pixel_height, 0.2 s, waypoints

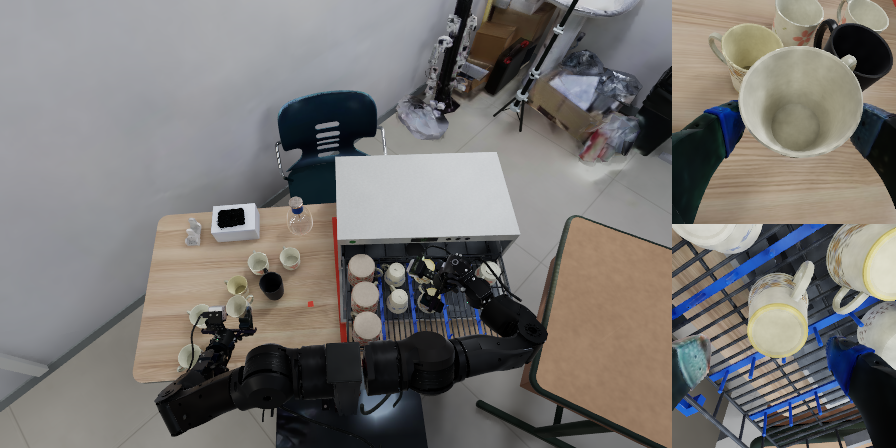R 253 1081 385, -10 99 7, 47 -1 88, 72. L -317 1139 358, 14 44 88, 97 -22 -5, 65. Camera 1263, -2 87 49, 100 2 0

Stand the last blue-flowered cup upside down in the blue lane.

R414293203514492531501 L252308164503510471459
